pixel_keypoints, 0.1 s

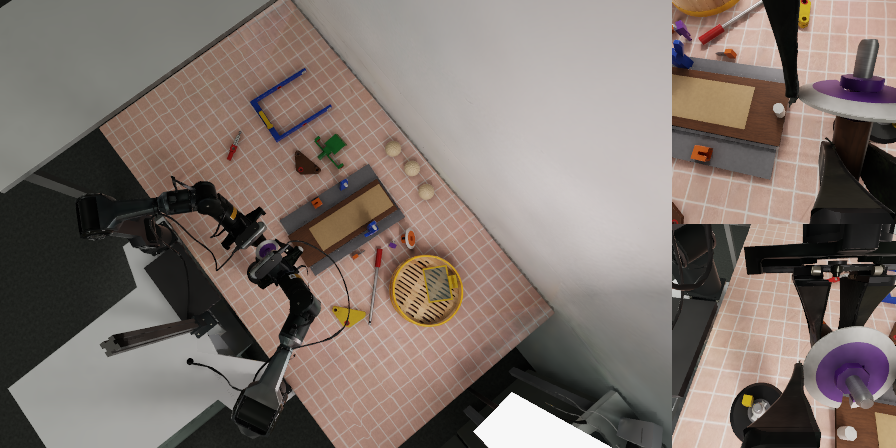R -183 77 1178, -50 -52 69, 73 -68 2, 67. L -215 47 1209, 46 49 74, -72 69 -1, 20. Camera 1400, 0 -14 -99

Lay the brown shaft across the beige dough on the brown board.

R452582500428551500439534499 L397492501421527502426521502
